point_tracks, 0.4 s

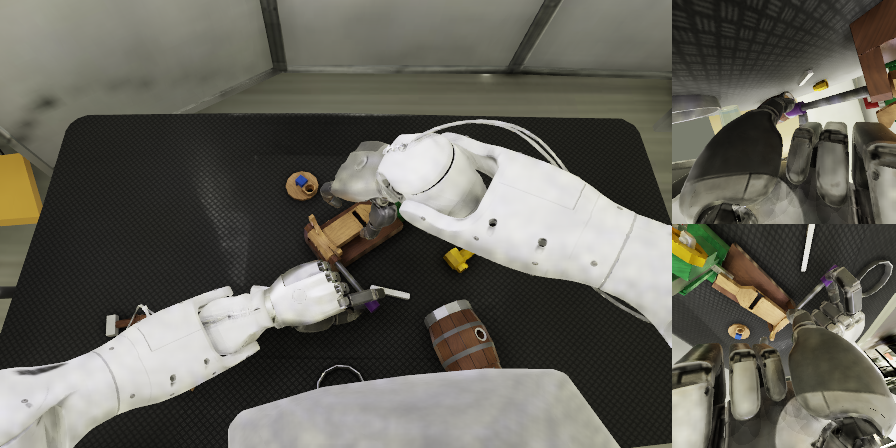R 30 -14 732, 2 42 91, 63 70 -33, 54, tips -47 -65 202, -43 -127 202, -18 -77 99, 1 -78 93, 19 -85 82. L 52 125 753, 73 6 68, 51 -71 -48, 15, tips -43 86 193, -43 110 195, -21 74 101, -1 77 95, 18 83 84. Camera 786, 0 -42 -91
0: (356.6, 176.3, 0.623)
1: (340.3, 199.1, 0.745)
2: (370.3, 231.7, 0.720)
3: (-0.047, -0.065, 0.202)
4: (-0.043, -0.127, 0.202)
5: (-0.018, -0.077, 0.099)
6: (0.001, -0.078, 0.093)
7: (0.019, -0.085, 0.082)
10: (311.5, 305.4, 0.671)
11: (374.2, 294.4, 0.745)
12: (362.3, 308.0, 0.762)
13: (-0.043, 0.086, 0.193)
14: (-0.043, 0.110, 0.195)
15: (-0.021, 0.074, 0.101)
16: (-0.001, 0.077, 0.095)
17: (0.018, 0.083, 0.084)

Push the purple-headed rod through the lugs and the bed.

0: (356.8, 176.3, 0.623)
1: (339.9, 198.6, 0.745)
2: (370.9, 232.2, 0.720)
3: (-0.047, -0.066, 0.202)
4: (-0.042, -0.127, 0.202)
10: (309.9, 303.9, 0.672)
11: (370.1, 296.2, 0.749)
12: (363.4, 303.9, 0.759)
